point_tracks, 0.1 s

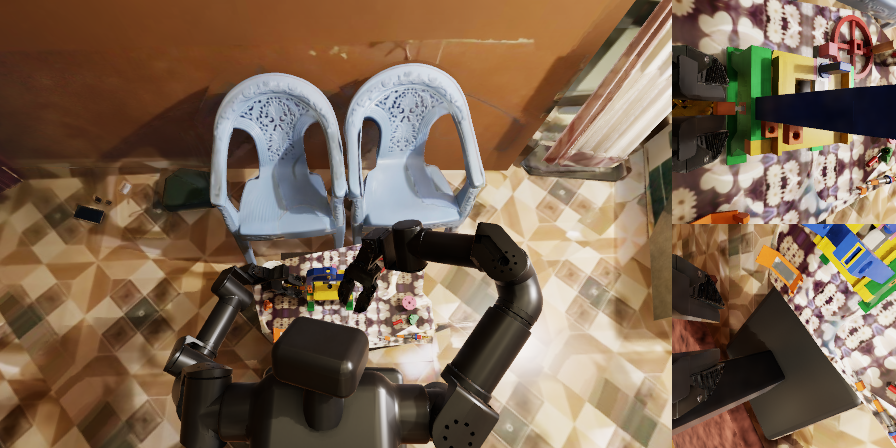R 46 243 1070, -24 81 53, 82 47 -34, 28. L -141 247 1372, 65 32 69, 1 90 -43, 14. Camera 1405, -1 -43 -90
0: (362.5, 275.5, 1.006)
1: (344.7, 300.6, 1.078)
2: (357.8, 309.2, 1.062)
10: (275.5, 281.6, 1.289)
11: (299.2, 292.4, 1.365)
12: (299.5, 283.8, 1.379)

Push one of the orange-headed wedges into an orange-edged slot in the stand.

0: (362.5, 275.5, 1.006)
1: (344.6, 300.6, 1.078)
2: (357.8, 309.2, 1.062)
10: (277.6, 281.6, 1.289)
11: (301.4, 290.5, 1.367)
12: (301.5, 285.5, 1.375)
